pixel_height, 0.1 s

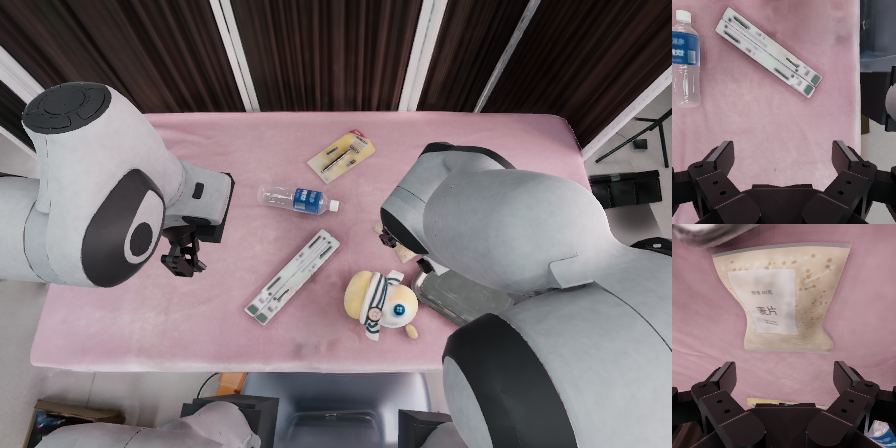R 149 799 360, -16 83 53, -84 17 -52, 85. L -226 559 217, 1 100 2, -10 2 -99, 85. Camera 873, -1 92 40, 100 1 0

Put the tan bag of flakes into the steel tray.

R400221056501500499500
